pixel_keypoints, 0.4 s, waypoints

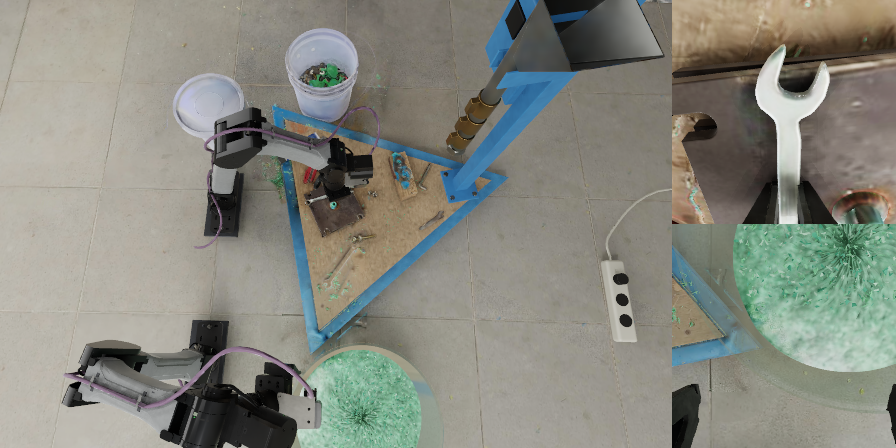R -84 351 748, 45 24 86, -1 97 -26, 90. L -4 -98 1145, 0 27 96, 32 91 -25, 8. Camera 1111, 0 -27 -96

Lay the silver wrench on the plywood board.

R421776500 L502408447509437452507429450
